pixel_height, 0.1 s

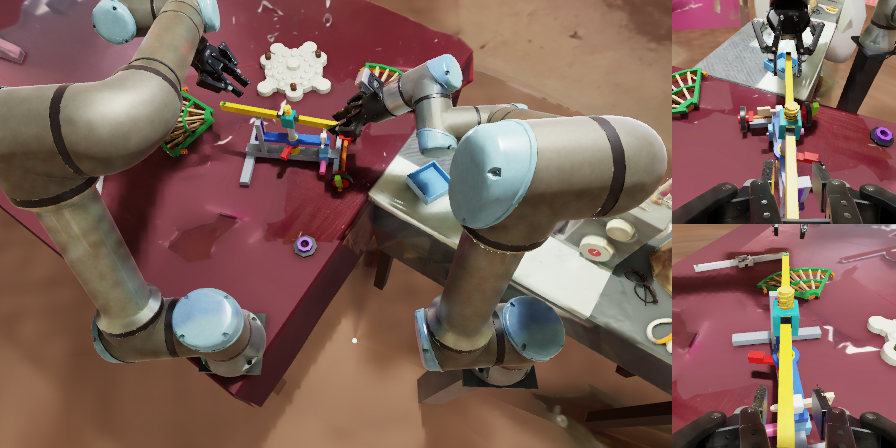R -10 790 706, -74 65 18, 24 0 97, 40. L -242 726 766, 70 69 -20, -25 -4 -97, 34. Camera 975, -1 88 47, 100 1 0

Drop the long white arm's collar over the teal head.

R341124186500500500501 L238085254500500500501
